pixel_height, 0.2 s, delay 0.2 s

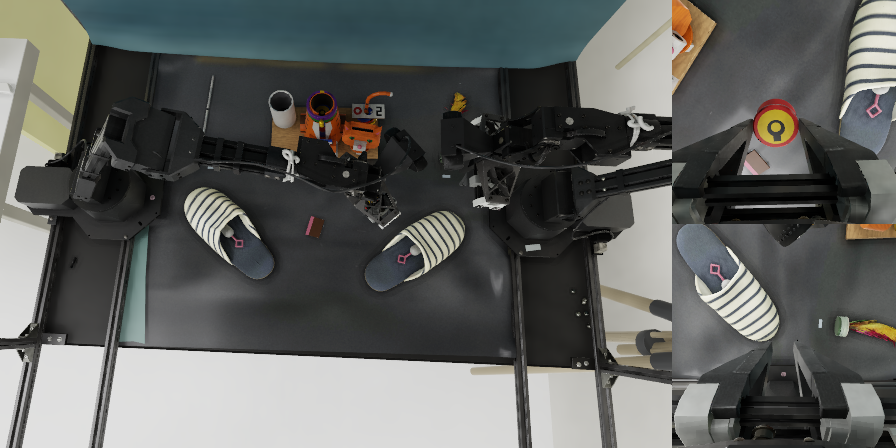R 239 724 264, -25 97 2, 4 -1 100, 19. L 76 827 256, 19 97 16, 63 1 -78, 41. Camera 943, 1 97 23, 100 -1 0

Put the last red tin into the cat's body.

R458162179499508506524 L347182175500505499488
